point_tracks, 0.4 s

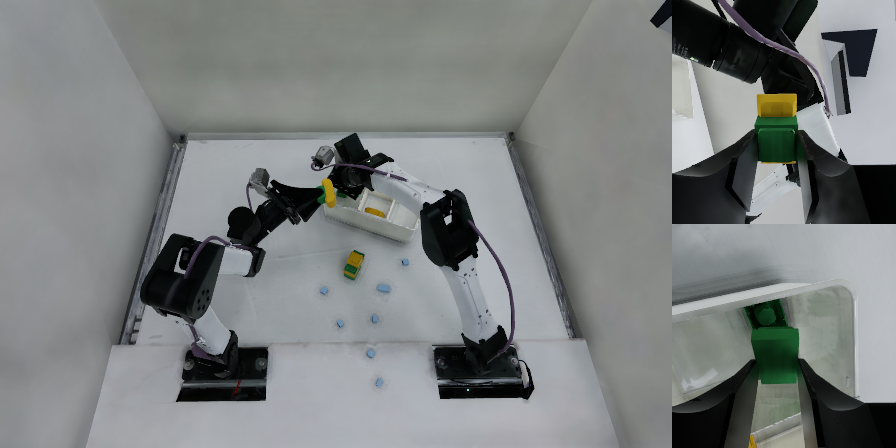R 44 -111 1115, -29 -1 96, 48 -87 13, 31. L -43 -69 886, 75 -65 15, -15 -38 -91, 31. Camera 963, 0 -52 -86
0: (365.1, 183.0, 1.000)
1: (346.5, 194.1, 1.112)
2: (354.6, 179.6, 1.119)
10: (278.8, 227.6, 0.869)
11: (315.6, 189.8, 0.863)
12: (319.7, 199.5, 0.910)

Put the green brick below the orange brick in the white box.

0: (364.8, 186.3, 1.014)
1: (348.5, 192.5, 1.128)
2: (351.8, 186.9, 1.130)
10: (278.9, 231.2, 0.877)
11: (316.7, 197.0, 0.890)
12: (318.1, 201.0, 0.908)
